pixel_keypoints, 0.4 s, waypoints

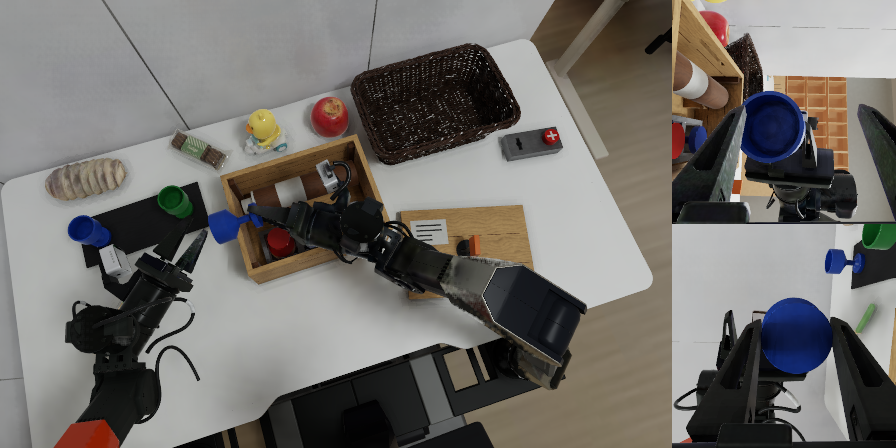R -120 -16 689, -96 -23 15, 11 20 97, 40. L -214 10 668, 47 -85 26, -1 -30 -95, 67. Camera 855, 0 -27 -96

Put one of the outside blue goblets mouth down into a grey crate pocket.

R534489446462470536469470477 L313615497349495493368521500
